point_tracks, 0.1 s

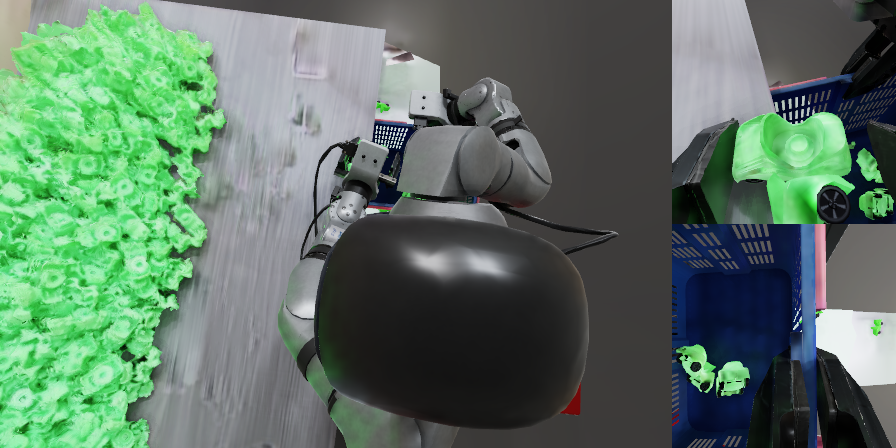R 167 -190 832, -49 9 87, 11 -98 17, 8. L 74 -137 755, 34 -76 55, 93 37 -6, 72. Camera 733, 0 -17 -99
0: (463.3, 110.4, 0.728)
1: (417.8, 136.6, 0.830)
2: (418.8, 123.7, 0.834)
10: (355.7, 197.1, 0.689)
11: (399.8, 158.8, 0.752)
12: (353.1, 140.7, 0.758)

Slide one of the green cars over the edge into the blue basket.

0: (463.3, 110.4, 0.728)
1: (417.9, 134.8, 0.830)
2: (418.6, 125.5, 0.833)
10: (372.7, 203.8, 0.687)
11: (420.6, 169.9, 0.748)
12: (374.5, 146.7, 0.756)
